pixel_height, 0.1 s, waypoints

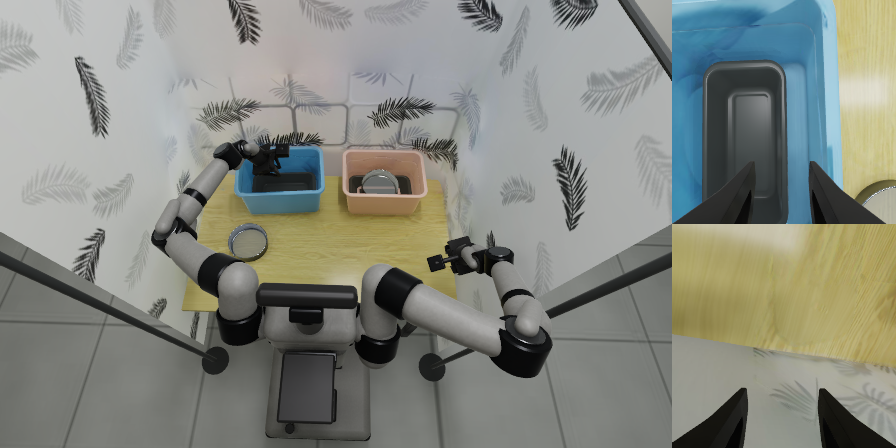R 376 1021 422, -8 96 26, -27 -27 92, 39. L -182 1013 744, 50 86 8, 3 8 -100, 29. Camera 1275, 2 88 47, 100 -2 0

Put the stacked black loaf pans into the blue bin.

R451259253500499500502 L277172257498498501501
